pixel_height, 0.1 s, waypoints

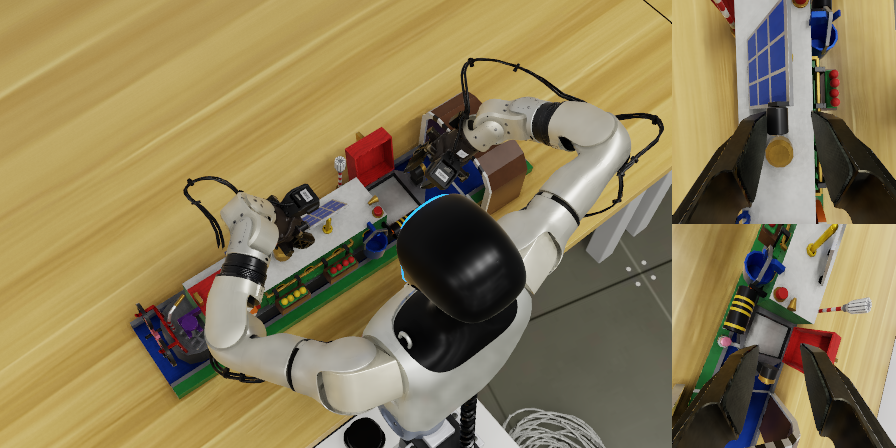R 129 1392 824, -59 81 -7, -74 -50 44, 33. L -51 1404 729, 44 85 27, 56 -3 -83, 32. Camera 1554, 0 88 47, 100 0 0

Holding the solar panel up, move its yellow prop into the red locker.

R414183167483524513495 L300227156502498501501
